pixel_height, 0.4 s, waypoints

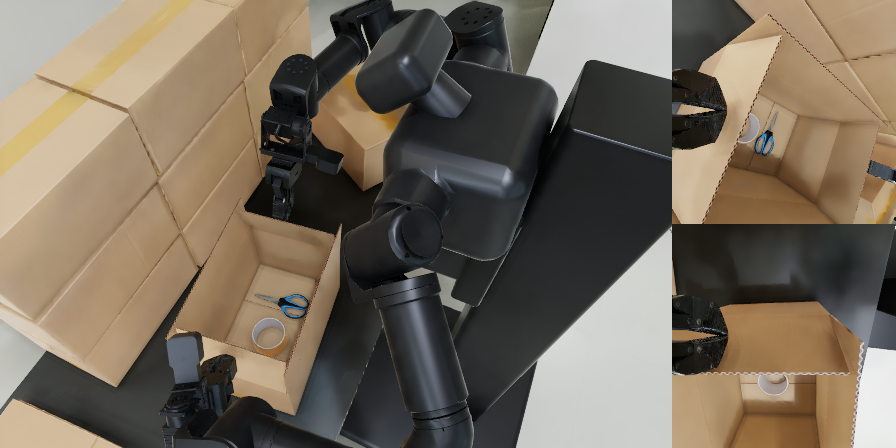R -131 953 658, -9 95 -28, -30 -30 -91, 0. L -226 945 318, 0 73 68, 99 -7 9, 0. Camera 1229, 0 83 56, 100 1 0

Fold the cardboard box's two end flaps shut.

R281229265500500500500 L229354268500500500500
